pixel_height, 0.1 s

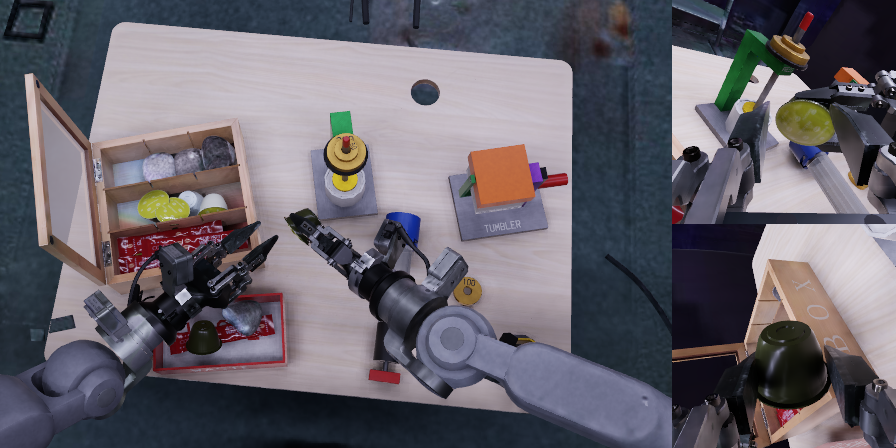R -47 1023 304, -64 44 63, 43 89 -18, 46. L -101 995 283, 72 12 68, 64 -48 -60, 41. Camera 1165, 0 96 29, 100 0 0

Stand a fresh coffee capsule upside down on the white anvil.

R305238133509502485454 L263235170500500500499
